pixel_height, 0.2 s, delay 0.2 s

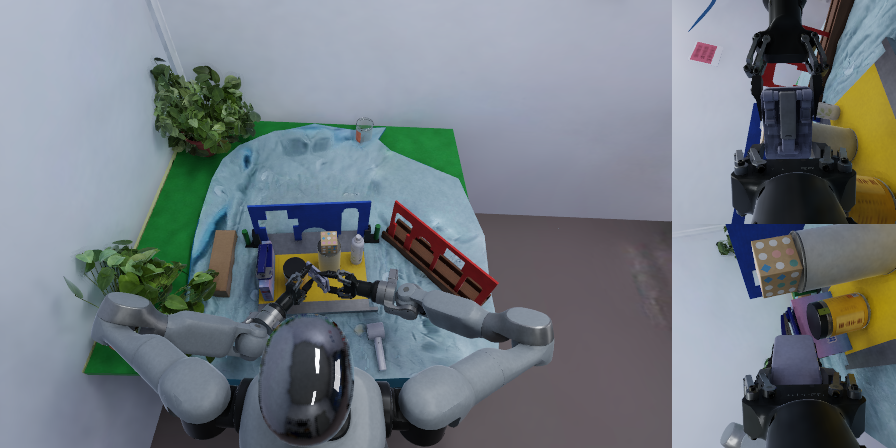R -39 1187 560, -95 15 28, 8 97 -24, 68. L -71 1199 593, 56 16 81, 8 97 -24, 67. Camera 1397, 1 84 55, 100 -1 0

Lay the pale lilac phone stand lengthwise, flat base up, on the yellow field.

R321280210500501500459 L312273198500500500465
